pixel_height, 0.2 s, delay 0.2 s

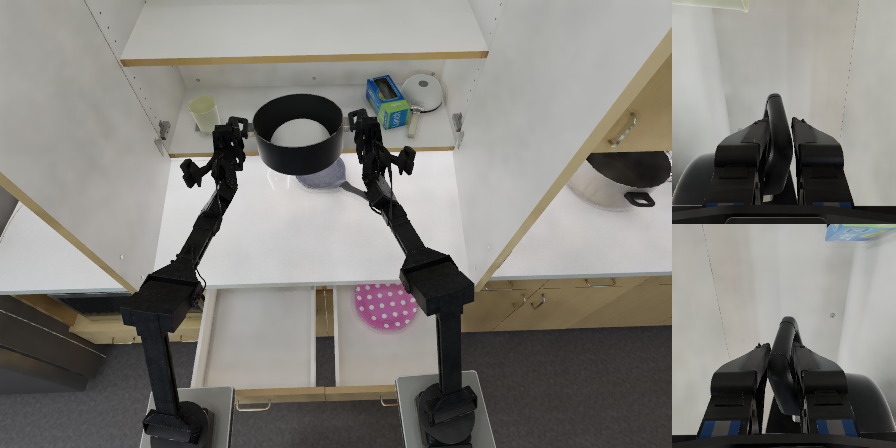R 61 703 795, -8 -3 100, 0 100 3, 17. L -276 704 770, -8 -3 100, 1 -100 -3, 17. Camera 1179, -1 84 54, 100 1 0

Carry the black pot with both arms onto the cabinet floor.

R357101482504500499483 L231108480503497500483
